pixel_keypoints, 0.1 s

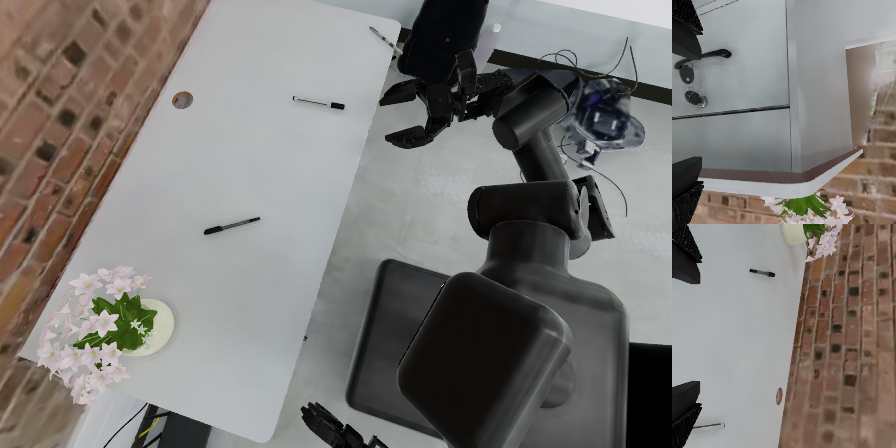R 97 -236 733, -96 16 23, -10 -95 28, 82. L -81 432 768, -80 -52 31, -9 -41 -91, 82. Camera 778, 0 -29 -96

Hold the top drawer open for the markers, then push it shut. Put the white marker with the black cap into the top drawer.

L506777580463734581472729573
